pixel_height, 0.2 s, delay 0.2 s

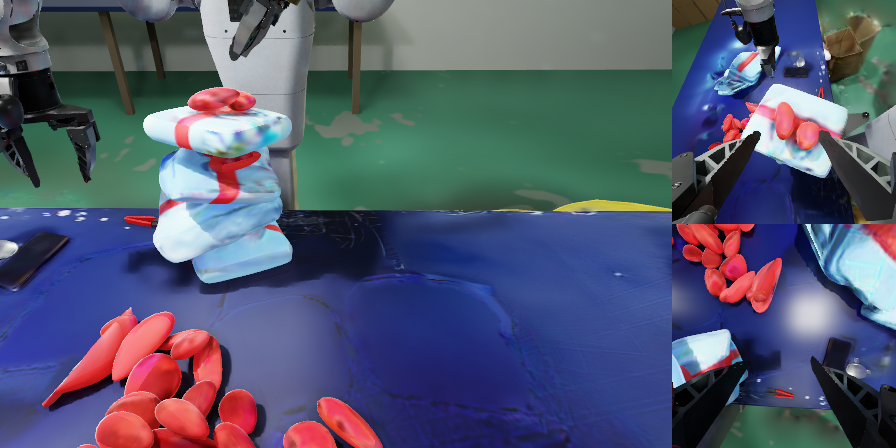R -426 365 625, 5 99 -11, -100 5 -1, 81. L -143 195 711, -56 81 -17, -1 19 98, 78. Camera 597, 0 59 81, 100 0 0

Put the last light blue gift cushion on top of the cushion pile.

R060178233500500500501 L251037421499499501504
